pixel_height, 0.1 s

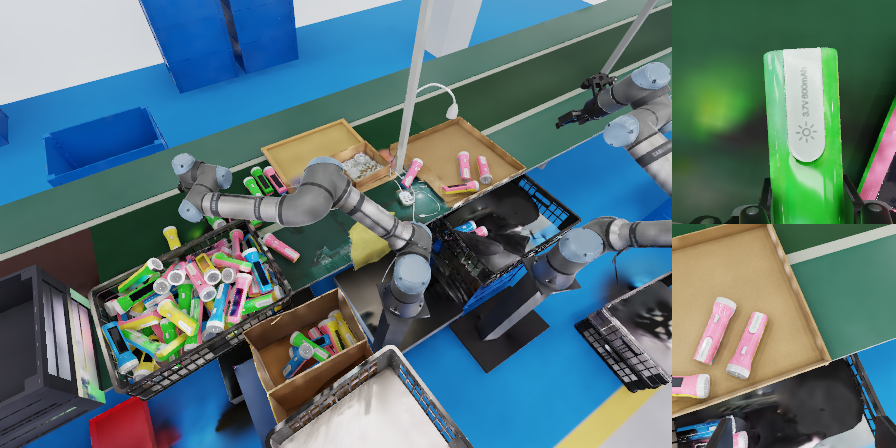R 841 771 1008, -8 88 47, 98 -2 19, 87. L -523 1107 840, 0 100 0, 71 0 71, 42. Camera 1186, 0 81 59, 100 0 0

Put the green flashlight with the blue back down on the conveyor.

R568125415500500500501 L211218076500500500460
